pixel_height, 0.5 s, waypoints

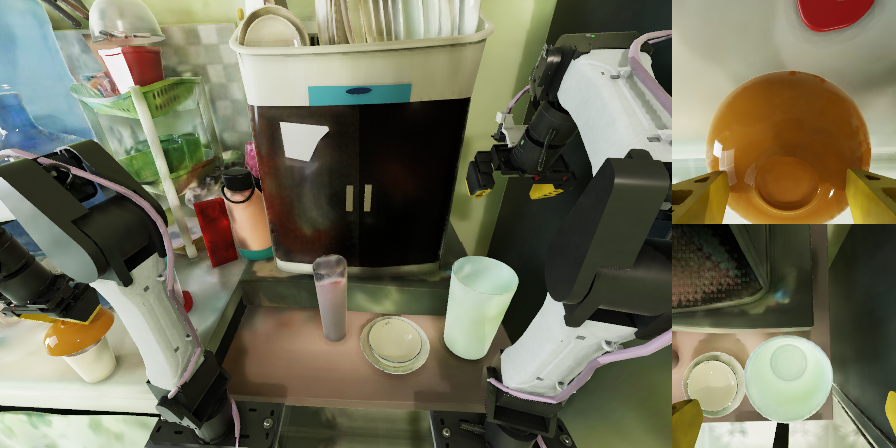R 299 247 500, 1 89 45, 100 1 -5, 94. L -484 399 374, 2 98 19, 100 -1 -8, 61. Camera 633, -2 52 86, 100 4 0

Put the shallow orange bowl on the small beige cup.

L075335195500501500495
